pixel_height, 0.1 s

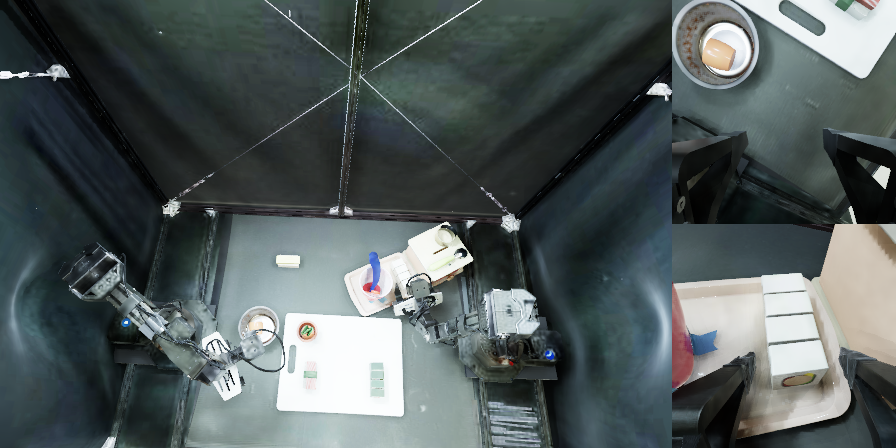R 271 1227 362, -19 47 86, 96 -8 26, 61. L -227 1083 95, 16 98 8, 46 0 -89, 58. Camera 1257, 3 91 42, 100 -3 0

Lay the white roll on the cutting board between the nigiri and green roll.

R408284030501499500461 L233367174500500500501
